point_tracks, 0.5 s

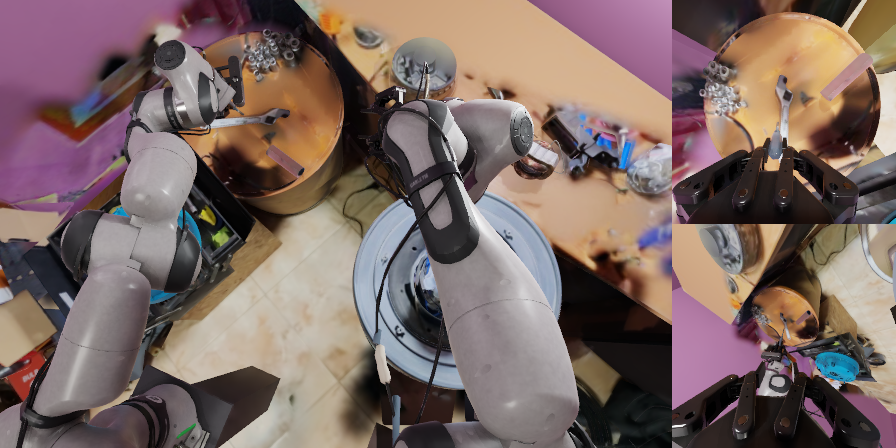R 60 -201 888, -56 -21 80, -11 98 17, 48. L -311 -347 1265, 10 1 99, 11 99 -2, 24. Camera 1283, -9 -23 -97
0: (407.0, 125.9, 0.792)
1: (367.8, 106.8, 0.882)
2: (363.6, 141.3, 0.894)
10: (211.4, 89.5, 1.145)
11: (228.2, 110.3, 1.264)
12: (226.6, 95.2, 1.265)

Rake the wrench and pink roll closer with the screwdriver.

0: (406.9, 126.0, 0.792)
1: (367.8, 106.9, 0.882)
2: (363.6, 141.3, 0.894)
10: (212.4, 92.8, 1.145)
11: (228.6, 112.4, 1.263)
12: (228.0, 105.7, 1.265)
